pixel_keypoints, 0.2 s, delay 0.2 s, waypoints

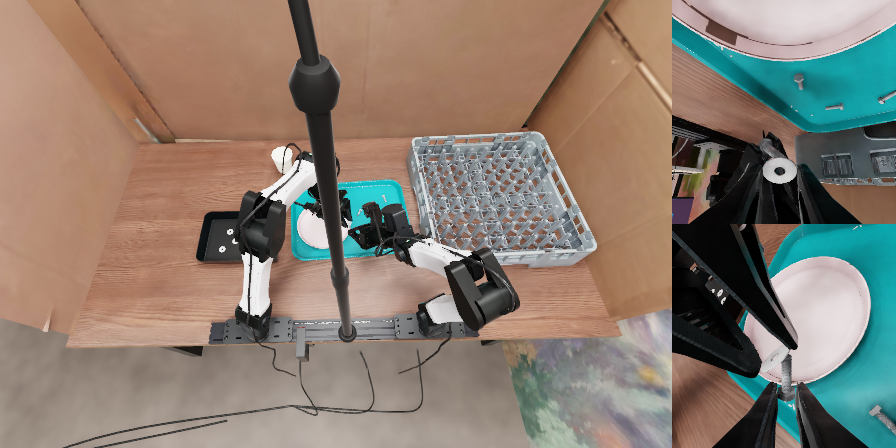R 52 26 1001, -72 -9 68, 69 -18 70, 10. L 33 -7 991, 55 64 53, 47 -77 43, 20. Camera 989, -2 -49 -87

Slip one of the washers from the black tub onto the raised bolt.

R548519500514513504519511497 L488457504512492501508502505
